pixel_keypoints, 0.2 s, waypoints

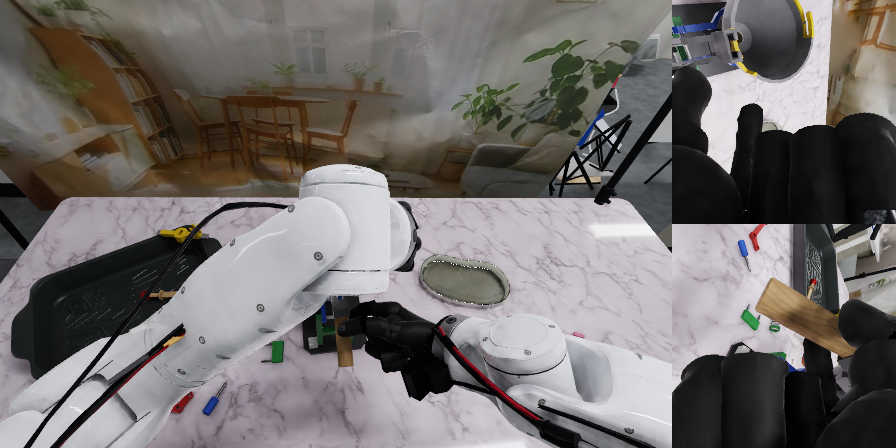R 11 147 522, -98 -18 0, 5 -28 -96, 19, tips -14 -133 185, 0 -163 192, -24 -135 99, -2 -129 88, 10 -129 84. L 34 61 531, -41 58 70, 62 -39 68, 31, tips -17 135 199, -4 170 190, -23 135 90, -9 132 79, 7 126 76. Camera 705, 1 -68 -73

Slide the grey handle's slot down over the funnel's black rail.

R588675509506653489507652524t500500500i500500500r500500500 L568490500534550503512576497t501500500i500499500
